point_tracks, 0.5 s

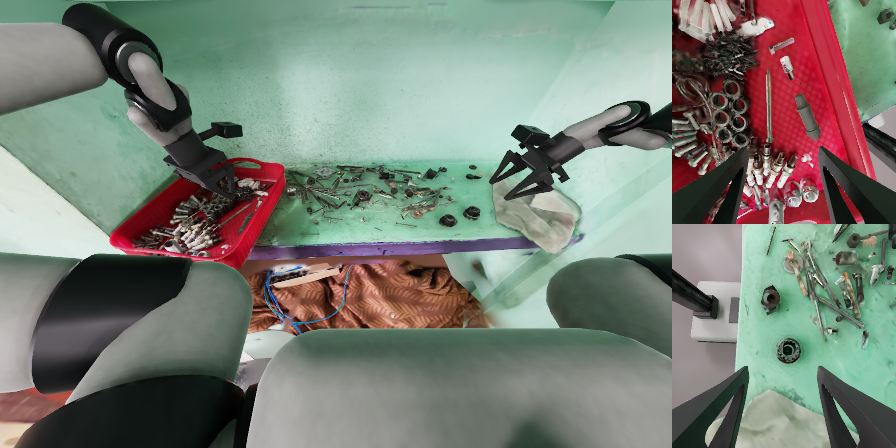R 389 -85 493, -58 58 57, -5 -72 69, 59. L -252 -74 459, 10 55 83, 87 36 -34, 59. Base. Camera 391, 1 -69 -72
0: (563.3, 147.0, 0.425)
1: (512.9, 198.5, 0.466)
2: (492.7, 178.0, 0.521)
10: (181.6, 141.7, 0.360)
11: (232.9, 195.6, 0.446)
12: (208.4, 184.5, 0.473)
base: (0.000, 0.000, 0.000)

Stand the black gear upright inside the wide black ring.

0: (569.3, 144.2, 0.420)
1: (518.3, 196.8, 0.460)
2: (496.7, 176.0, 0.515)
10: (181.7, 141.7, 0.360)
11: (233.2, 195.7, 0.446)
12: (208.2, 184.4, 0.473)
